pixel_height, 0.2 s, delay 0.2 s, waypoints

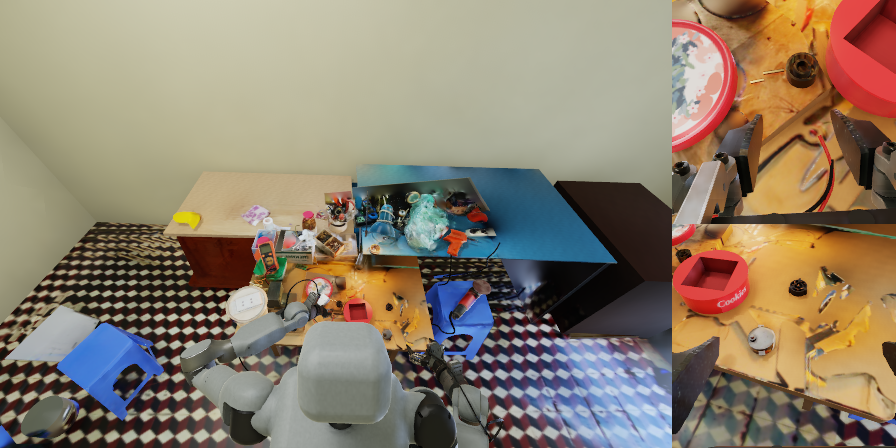R 340 1115 405, -22 57 80, 97 0 26, 100. L -28 1230 611, 39 79 47, 77 0 -63, 44. Camera 1317, 0 72 69, 100 -1 0

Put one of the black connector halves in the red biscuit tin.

L335304071497505503501
